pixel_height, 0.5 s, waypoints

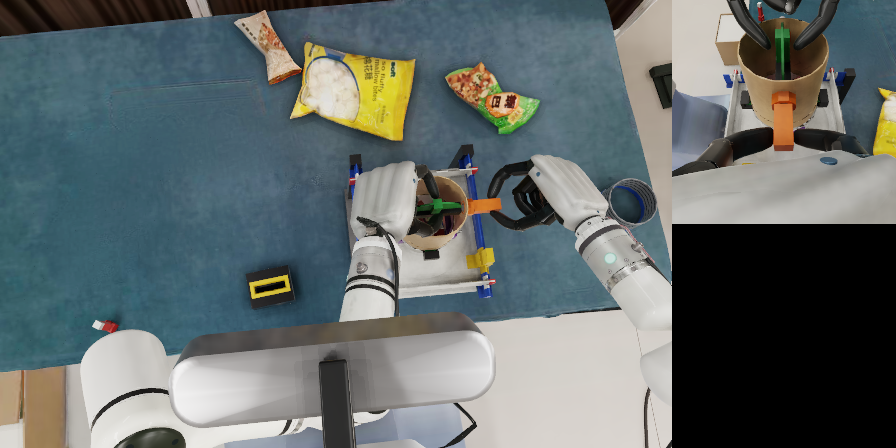R 217 776 206, -76 65 -7, -8 1 100, 15, tips 2 102 114, -13 118 145, -18 69 92, -34 75 80, -50 77 69. L 136 751 199, 77 63 6, -8 0 100, 21, tips -2 99 116, 17 120 145, 21 69 88, 37 74 78, 53 78 69. Camera 1119, 0 97 23, 100 0 0

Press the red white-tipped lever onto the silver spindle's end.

R492205343500500500485t500500500i500500500 L417201399501498499507t500500500i500500500m500500500
